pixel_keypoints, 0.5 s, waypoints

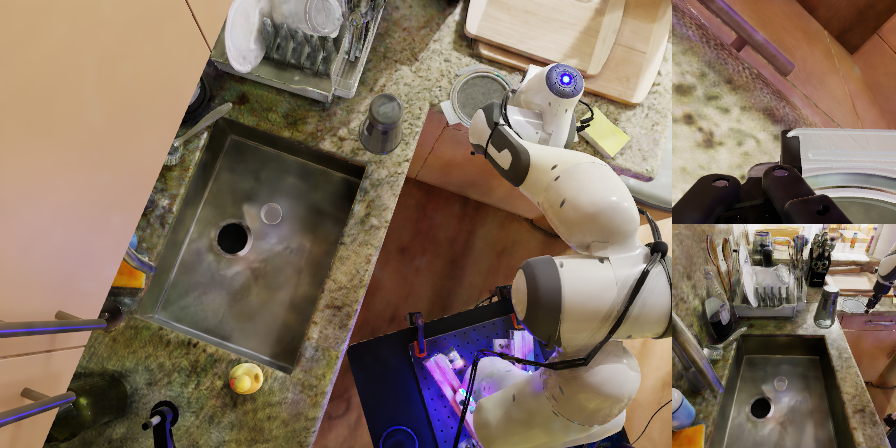R 392 -223 1263, -2 8 100, -92 39 -5, 53. Camera 1387, 0 -16 -99

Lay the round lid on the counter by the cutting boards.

R679332504666350503654358504
